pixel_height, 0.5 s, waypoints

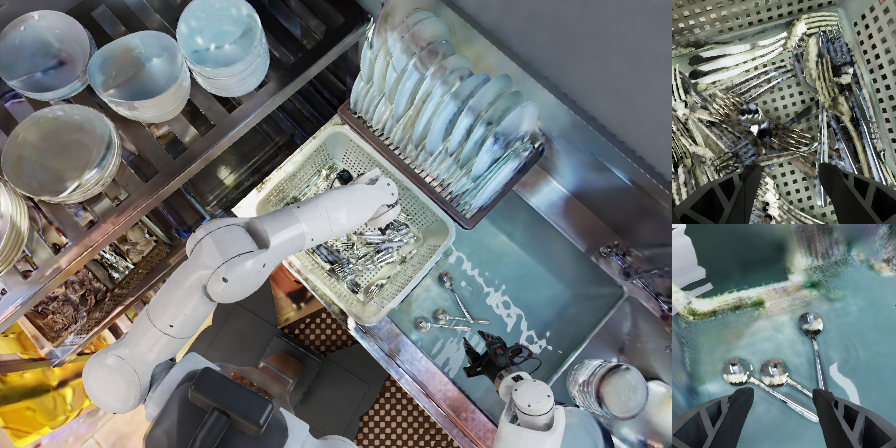R 357 1186 -45, -24 81 54, 92 0 40, 41. L 37 1091 277, -14 97 18, 85 2 53, 38. Camera 1367, 0 98 21, 100 0 0

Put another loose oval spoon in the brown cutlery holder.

R474340182500500500499 L361205270499502496501
